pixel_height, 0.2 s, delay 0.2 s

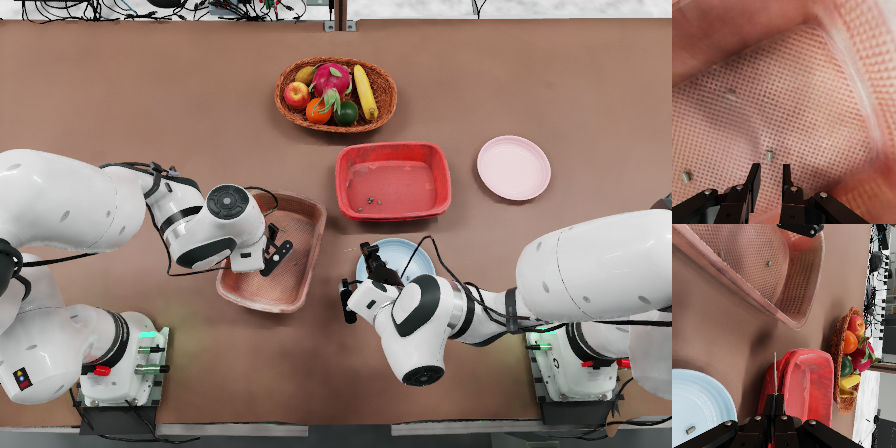R 66 913 280, -22 58 79, -16 -82 55, 4. L -189 1011 293, 0 100 1, -66 0 -76, 22. Camera 1049, 0 94 35, 100 0 0

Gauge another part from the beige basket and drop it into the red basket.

R366249136500500500496 L263255036500501500499
